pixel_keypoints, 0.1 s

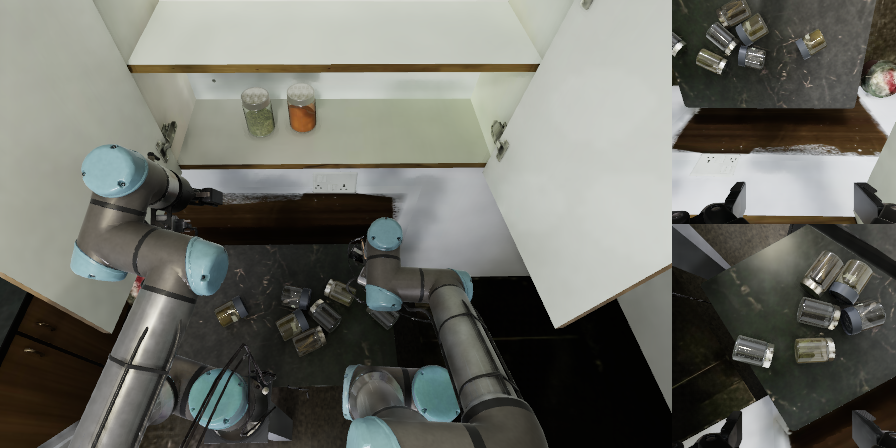R 109 134 1050, 0 37 93, -89 -42 17, 88. L -318 -49 804, -1 9 100, -100 2 -1, 87. Camera 1432, 1 -55 -84

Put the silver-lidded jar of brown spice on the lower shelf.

R516584571530613559502583565
